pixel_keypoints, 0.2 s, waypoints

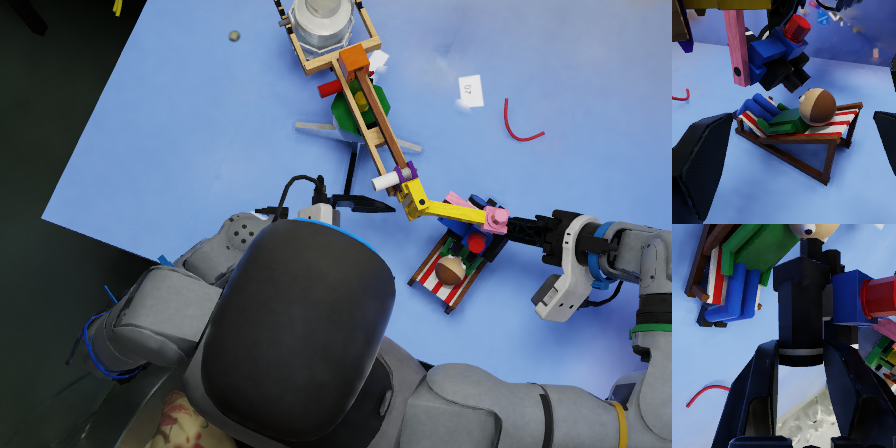R 210 6 907, -62 -16 77, -76 -15 -64, 24. L 59 24 914, 100 4 8, -2 97 -22, 79. Camera 1008, 0 -22 -98

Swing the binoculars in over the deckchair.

R763533499679508490669505507 L451523502549592500550467501
